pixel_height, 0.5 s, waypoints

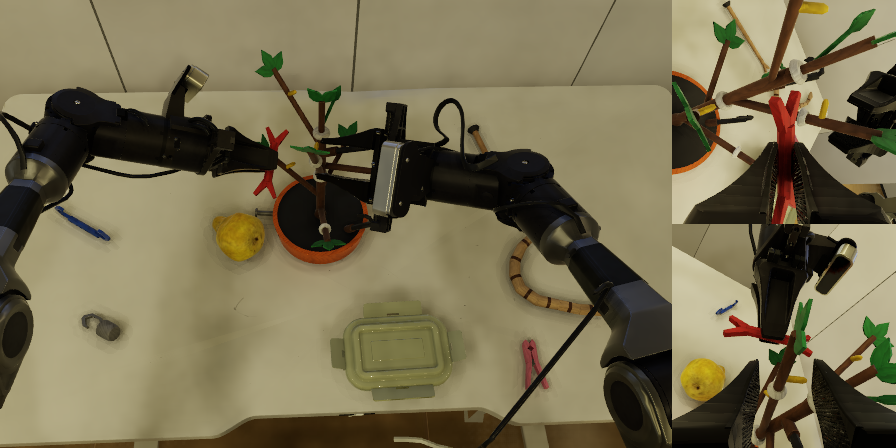R 11 592 430, -91 25 33, 10 -63 77, 34. L -68 618 448, 90 41 11, 42 -82 -40, 10. Camera 855, 2 86 50, 100 -3 0

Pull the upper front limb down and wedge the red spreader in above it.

R316150269500501504502 L263161233499500500490
